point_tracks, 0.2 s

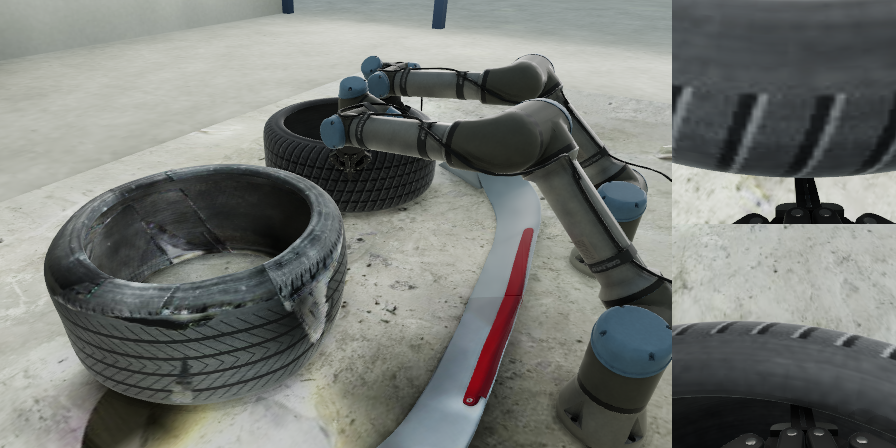R 257 -414 1828, 47 34 81, 71 41 -58, 0. L 43 -152 1464, 0 65 76, 100 2 -2, 0. Camera 788, 0 -86 -51
0: (391.1, 98.8, 1.730)
1: (400.9, 115.4, 1.833)
2: (405.0, 116.8, 1.822)
10: (350.6, 144.3, 1.373)
11: (353.2, 174.6, 1.464)
12: (346.6, 174.5, 1.465)

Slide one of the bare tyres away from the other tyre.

0: (391.2, 99.3, 1.731)
1: (401.1, 115.6, 1.834)
2: (405.2, 117.1, 1.822)
10: (350.1, 146.0, 1.376)
11: (353.0, 176.1, 1.468)
12: (346.5, 176.0, 1.468)
